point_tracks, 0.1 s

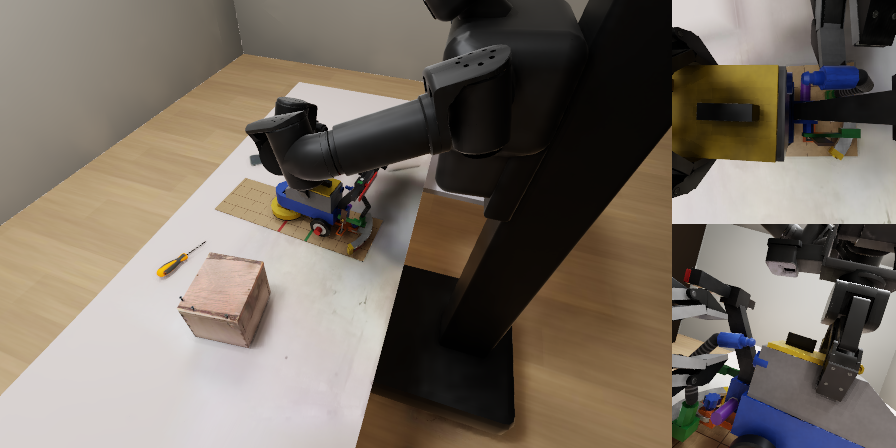R 76 -117 1049, -37 70 -62, -28 55 79, 40. L -73 -112 1068, -1 68 73, -45 65 -61, 80. Camera 851, 0 -68 -73
0: (372.9, 162.6, 1.123)
1: (364.4, 179.3, 1.026)
2: (357.8, 191.8, 1.073)
10: (310.8, 156.2, 0.980)
11: (304.4, 197.8, 1.037)
12: (320.4, 178.8, 1.098)

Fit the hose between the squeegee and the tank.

0: (372.1, 163.7, 1.119)
1: (363.6, 180.4, 1.021)
2: (356.9, 193.1, 1.068)
10: (310.8, 156.2, 0.980)
11: (307.9, 193.7, 1.050)
12: (317.2, 182.5, 1.086)
